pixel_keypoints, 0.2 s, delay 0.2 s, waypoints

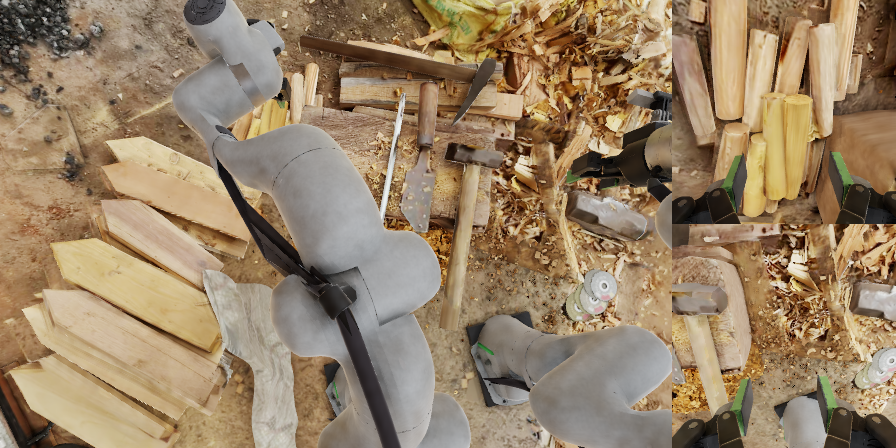R 476 -85 758, -10 9 99, 98 19 8, 61. L -164 -283 933, 9 11 99, 99 8 -10, 76. Camera 1031, 9 -9 -99

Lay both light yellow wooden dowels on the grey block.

R803409500730427500770439500 L421295542452329537416327536
